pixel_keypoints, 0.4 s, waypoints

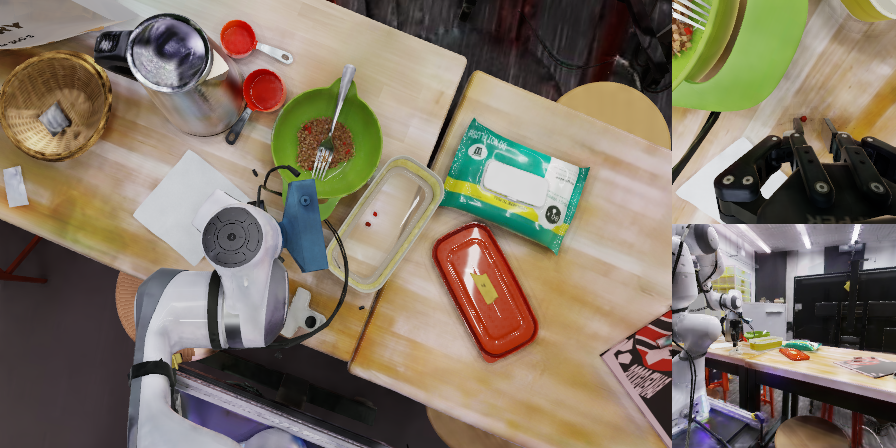R -121 32 964, -1 4 100, 15 99 -4, 27. Camera 991, 0 -4 -100

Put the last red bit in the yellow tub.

R425519520433499518437543518
